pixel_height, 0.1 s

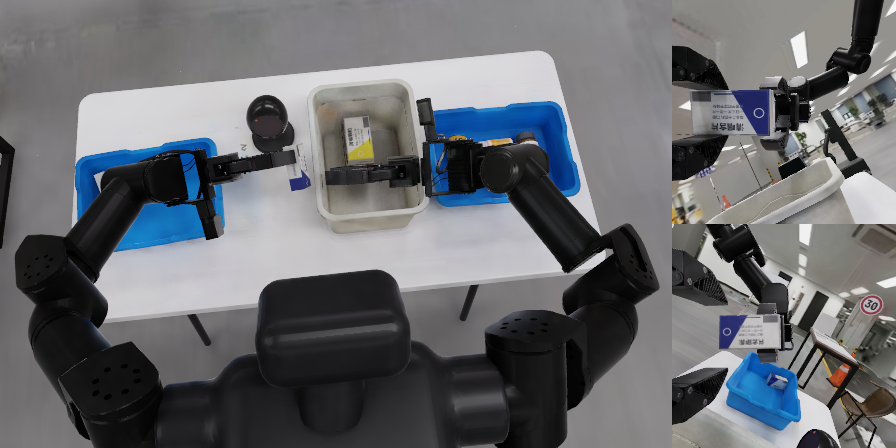R -28 1016 478, -99 15 0, 12 86 50, 68. L -99 1001 512, 98 -17 10, 10 85 51, 43. Camera 1296, -2 94 35, 100 2 0

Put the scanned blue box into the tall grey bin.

R314176283502499495500 L293156296500500500457
